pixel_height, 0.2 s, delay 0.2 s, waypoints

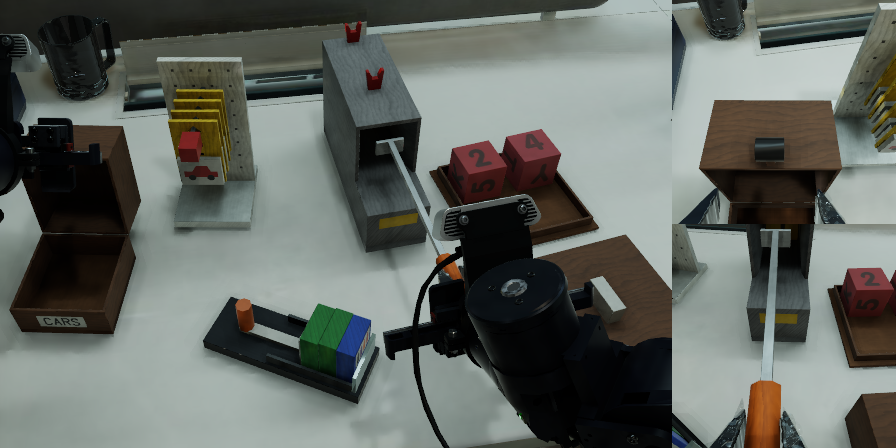R 103 472 372, -22 43 87, 97 0 25, 15. L -276 419 484, 3 58 82, 100 -1 -4, 45. Camera 602, 0 73 68, 100 0 0

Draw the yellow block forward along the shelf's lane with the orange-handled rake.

R456278131500501501485 L038149183500500500500
